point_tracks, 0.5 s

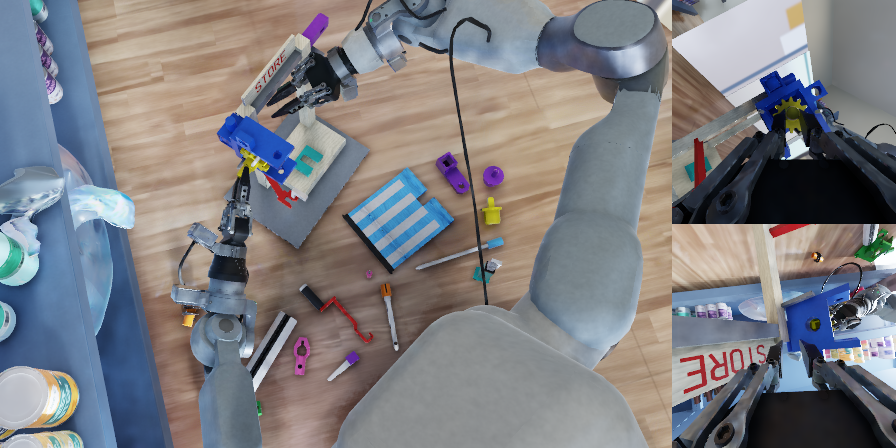R -108 -204 1147, -84 49 25, 38 85 -36, 25. L -161 -89 1142, 15 -99 3, 40 4 -92, 18. Camera 1433, 0 -27 -96
0: (331.7, 71.0, 1.116)
1: (270.4, 98.2, 1.155)
2: (279.3, 118.2, 1.139)
10: (233.4, 240.7, 1.139)
11: (247.1, 172.6, 1.125)
12: (241.2, 173.3, 1.160)

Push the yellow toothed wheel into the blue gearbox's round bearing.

0: (331.8, 70.9, 1.116)
1: (270.4, 98.3, 1.155)
2: (279.3, 118.2, 1.139)
10: (239.4, 235.7, 1.142)
11: (250.4, 167.7, 1.136)
12: (247.2, 168.3, 1.154)
